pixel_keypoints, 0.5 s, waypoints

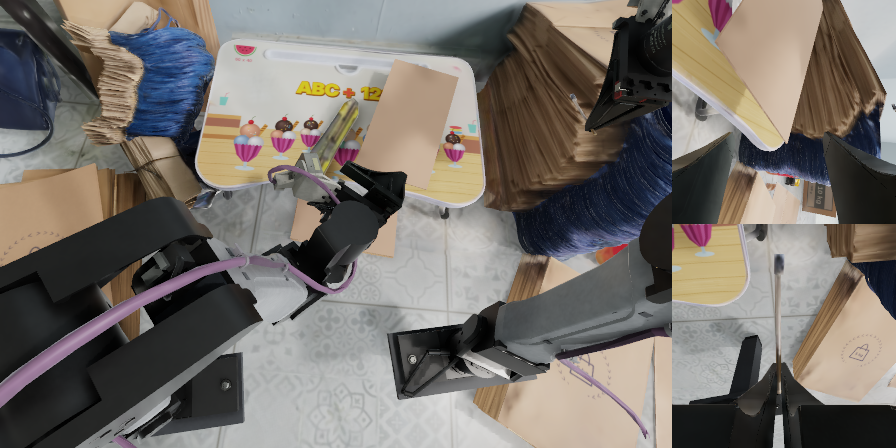R 356 -145 450, -2 12 99, 99 14 0, 3. L 84 -62 546, 37 -74 57, 42 -41 -81, 67. Camera 571, 5 -32 -95

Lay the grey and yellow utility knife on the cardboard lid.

R850265500751342500763344500 L475438382539383456489399423
